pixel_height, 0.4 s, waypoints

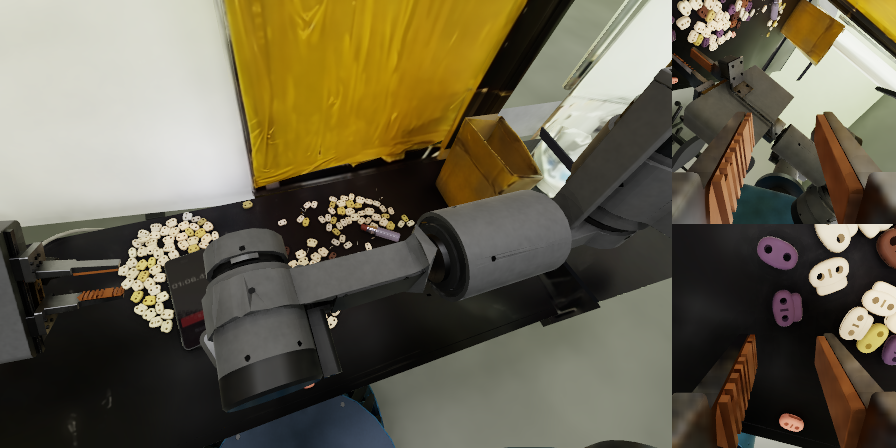R -40 508 96, 0 100 0, 76 0 65, 26. L -211 353 124, 93 24 28, 1 -77 64, 27. Base. Head -16 60. Camera 548, 9 86 51, 99 -10 0

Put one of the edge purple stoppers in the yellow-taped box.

R274337020499508500499 L108281194500500500501 B500500500 E501500
